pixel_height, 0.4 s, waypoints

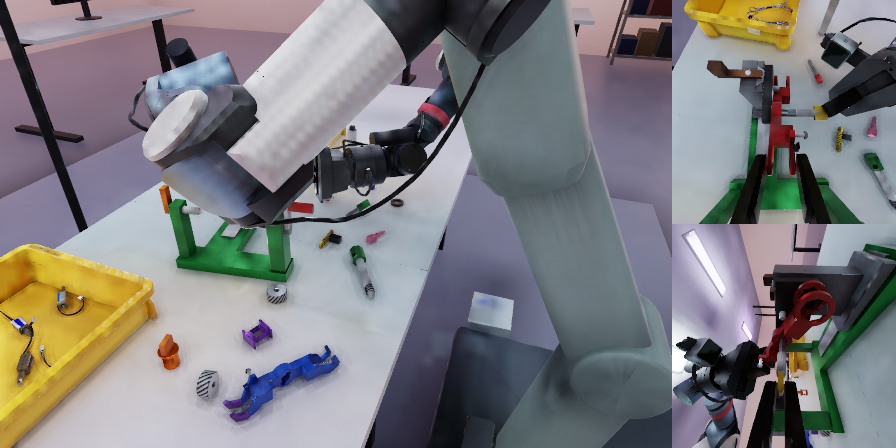R -93 418 829, -95 0 -30, 0 100 1, 6. L -175 385 778, 12 83 55, 98 -1 -20, 28. Camera 538, 0 54 84, 100 1 0

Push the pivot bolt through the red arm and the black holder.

R290177120500500500494 L246174153500500500472
